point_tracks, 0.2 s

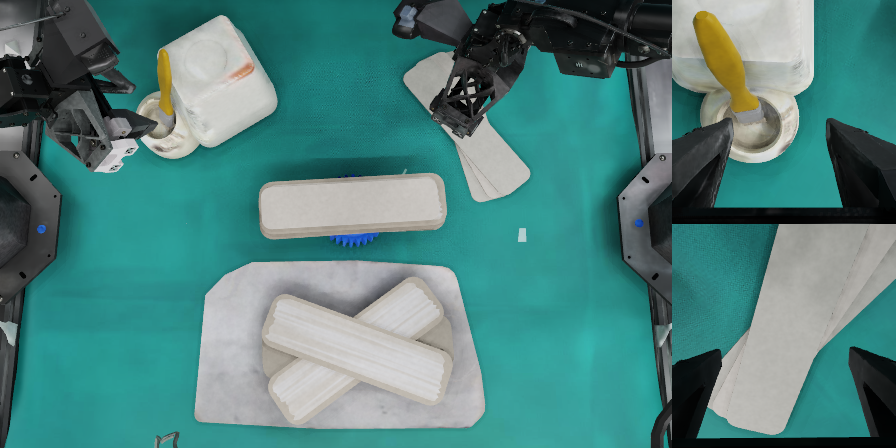R 172 -163 777, -3 17 98, 56 -81 16, 70. L -232 -138 694, 49 -13 86, 54 82 -18, 50. Camera 811, 0 -20 -98
0: (494.8, 58.6, 0.659)
1: (449.4, 126.5, 0.770)
2: (485.7, 73.3, 0.784)
10: (43.4, 101.1, 0.590)
11: (151.8, 129.8, 0.687)
12: (123.4, 82.7, 0.700)

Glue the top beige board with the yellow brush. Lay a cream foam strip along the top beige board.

0: (480.9, 40.9, 0.662)
1: (436.2, 109.9, 0.773)
2: (479.2, 61.6, 0.787)
10: (48.2, 92.5, 0.603)
11: (155.9, 113.7, 0.698)
12: (123.9, 69.6, 0.710)
